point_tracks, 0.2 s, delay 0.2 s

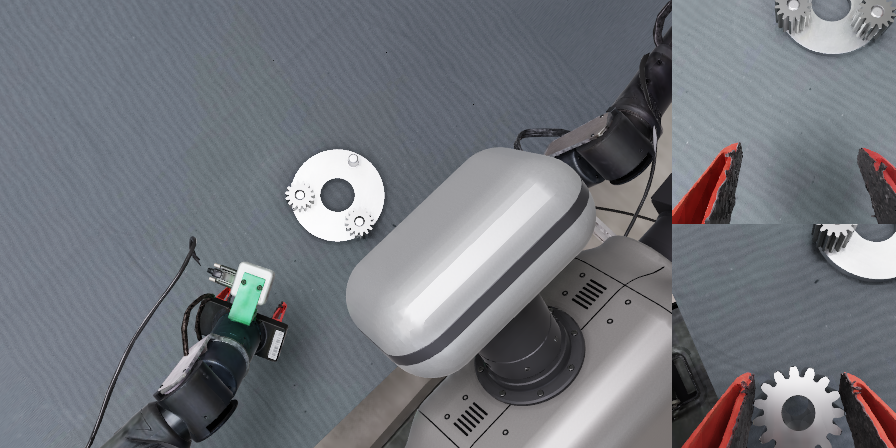R 199 -18 1124, -53 29 80, -29 -95 15, 42. L -103 100 1082, 19 -38 90, 94 33 -6, 62. Camera 1207, 0 -17 -99
0: (549.3, 181.3, 1.028)
1: (491.2, 232.6, 1.119)
2: (476.7, 189.1, 1.128)
10: (227.9, 349.6, 0.974)
11: (286.2, 312.3, 1.080)
12: (226.6, 291.0, 1.085)

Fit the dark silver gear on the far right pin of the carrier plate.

0: (550.4, 181.4, 1.024)
1: (485.8, 218.1, 1.117)
2: (481.1, 204.0, 1.120)
10: (226.6, 350.5, 0.974)
11: (285.2, 313.2, 1.080)
12: (224.8, 291.6, 1.085)
